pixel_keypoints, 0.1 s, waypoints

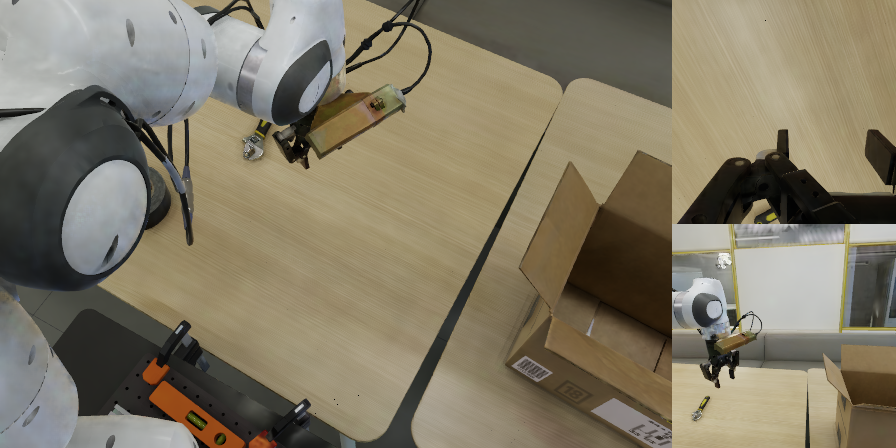R -25 -114 992, 4 46 89, -82 53 -24, 61. Camera 1089, 0 -47 -88

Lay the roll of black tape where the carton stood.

R404312569433360563397396563
